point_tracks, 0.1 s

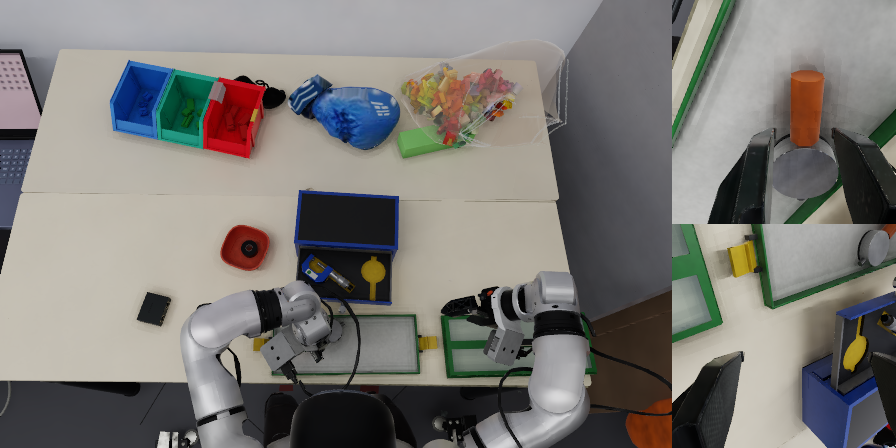R 216 159 885, -59 28 76, -80 -30 -52, 63. L -43 221 962, -1 38 92, -52 -79 32, 28. Camera 1018, 2 -37 -93
0: (519.3, 303.9, 0.794)
1: (475.6, 319.8, 0.907)
2: (443.2, 309.8, 0.864)
10: (311.4, 328.6, 0.851)
11: (307.1, 329.8, 0.970)
12: (319.9, 351.5, 0.955)

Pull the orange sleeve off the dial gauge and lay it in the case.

0: (519.2, 303.7, 0.795)
1: (475.8, 319.8, 0.907)
2: (443.0, 309.7, 0.863)
10: (311.3, 328.4, 0.862)
11: (307.4, 329.2, 0.981)
12: (320.1, 350.3, 0.966)
